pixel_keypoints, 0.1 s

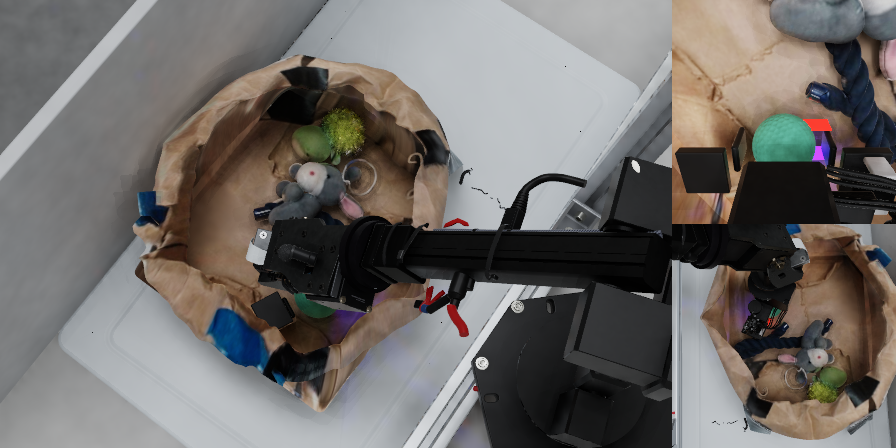R -15 62 775, -1 29 96, 88 -46 14, 55. Camera 779, 0 -29 -96

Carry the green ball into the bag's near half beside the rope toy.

R481554497443636497522572498
